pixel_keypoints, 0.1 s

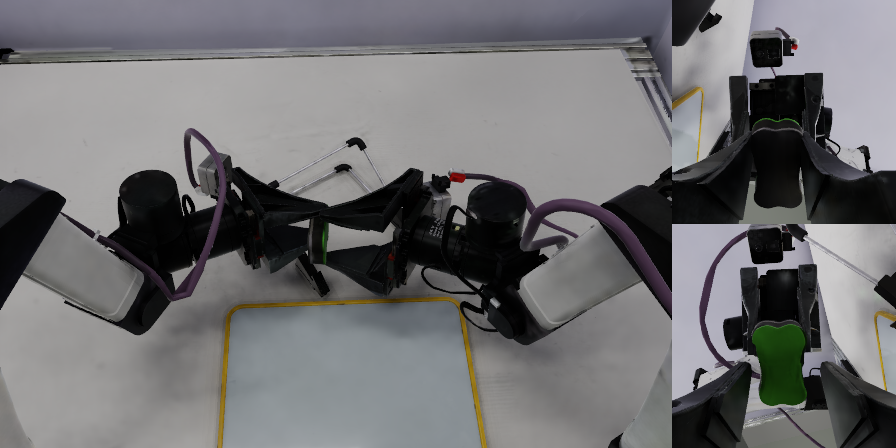R -2 13 707, -89 -26 36, 2 78 62, 55. L -25 -4 722, 89 -30 35, -1 -77 -63, 35. Camera 715, -1 -58 -82

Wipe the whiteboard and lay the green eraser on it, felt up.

R628545494527460498527542501 L378546496478496514477515485
